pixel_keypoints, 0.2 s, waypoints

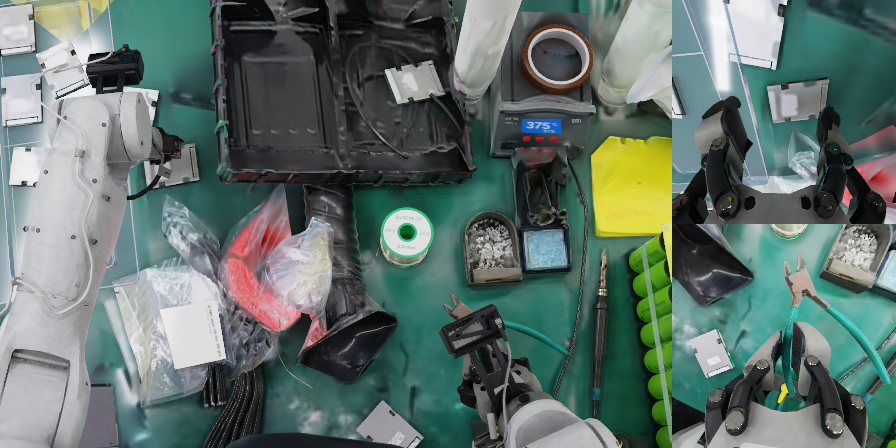R 175 167 1191, -27 -35 90, 91 -41 11, 9. L -256 -98 1300, 2 2 100, 99 -10 -1, 71. Camera 1294, 0 -24 -97

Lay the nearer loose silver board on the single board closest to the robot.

R679774500631703501646693500 L304382508355397510279407504
